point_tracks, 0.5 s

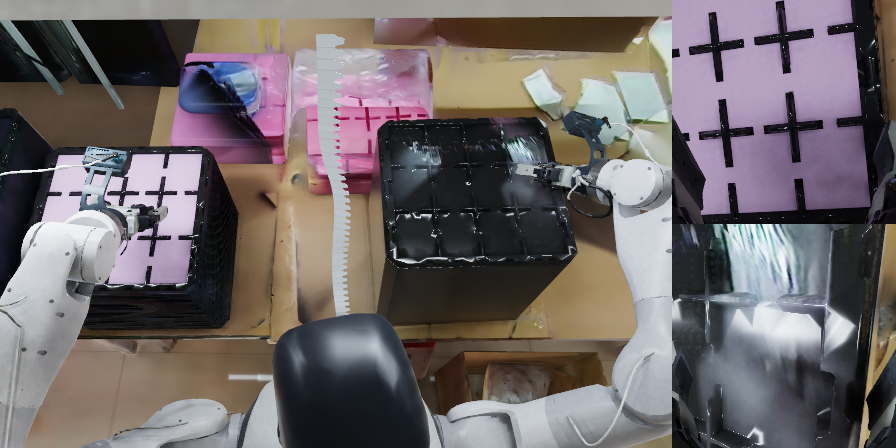R 418 -104 1013, -37 -20 91, 91 12 40, 114. L -372 -33 907, -2 -30 95, 99 11 6, 109. Camera 1216, -1 -42 -91
0: (586.3, 180.3, 0.904)
1: (513.2, 168.5, 0.986)
2: (561.3, 178.6, 1.039)
10: (108.4, 226.0, 0.792)
11: (170.8, 210.1, 0.910)
12: (100.3, 202.6, 0.903)

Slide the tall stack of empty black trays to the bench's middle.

0: (576.1, 179.4, 0.899)
1: (503.9, 168.2, 0.980)
2: (549.5, 176.9, 1.034)
10: (108.4, 226.1, 0.792)
11: (170.5, 210.1, 0.910)
12: (100.6, 202.7, 0.903)
